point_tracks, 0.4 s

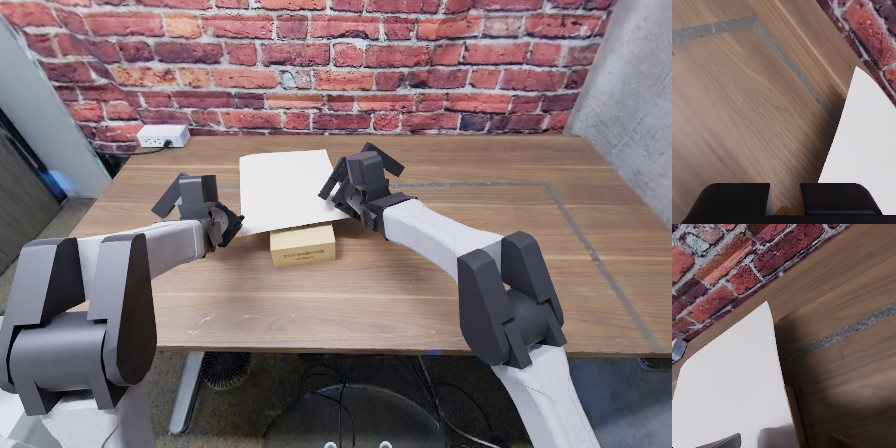R -1 -58 798, -24 -32 91, 81 45 38, 74. L -227 7 767, -17 -16 97, 63 -78 -2, 0. Camera 610, -1 -70 -72
0: (349.9, 214.8, 0.688)
1: (319.4, 190.0, 0.780)
2: (351.3, 209.0, 0.816)
10: (229.8, 237.6, 0.650)
11: (239.7, 223.8, 0.766)
12: (234.2, 230.6, 0.767)

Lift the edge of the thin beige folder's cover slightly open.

0: (345.1, 213.6, 0.690)
1: (320.0, 188.5, 0.788)
2: (351.9, 208.8, 0.816)
10: (229.7, 238.4, 0.653)
11: (240.5, 225.2, 0.770)
12: (234.8, 231.8, 0.771)
